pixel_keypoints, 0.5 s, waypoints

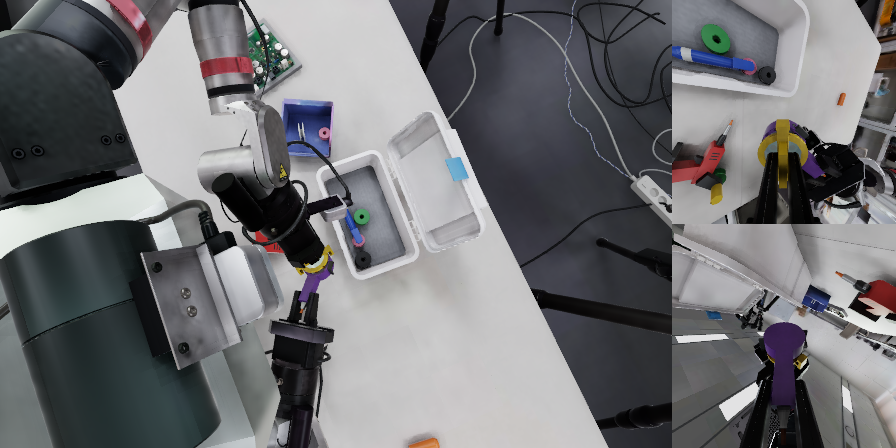R -58 138 735, 14 -98 14, -89 -6 44, 20. L -51 59 745, 33 57 75, 43 61 -66, 8. Camera 918, 0 -15 -99

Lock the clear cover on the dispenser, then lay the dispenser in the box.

R459708500473611506464608494 L448495508477555510473544503
